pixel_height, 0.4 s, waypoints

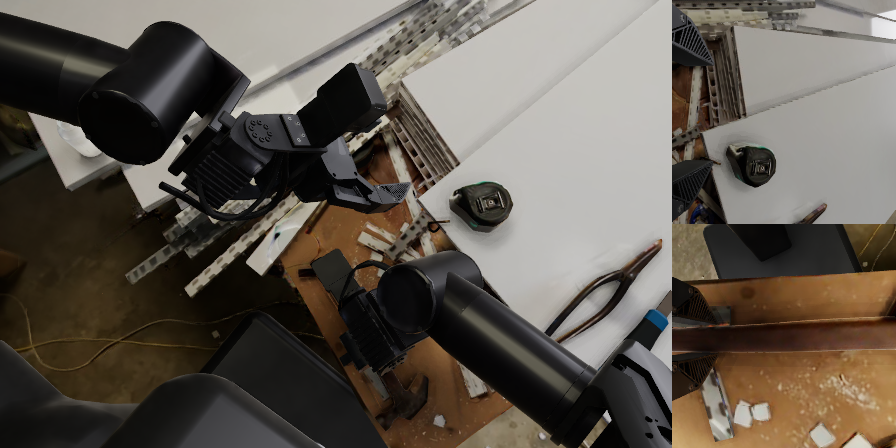R 61 924 2, 7 99 -12, 86 0 51, 25. L 67 649 240, 65 71 27, 38 0 -93, 84. Camera 943, 0 97 23, 100 0 0

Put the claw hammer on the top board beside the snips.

R379350072500492499475 L390157294500500500499
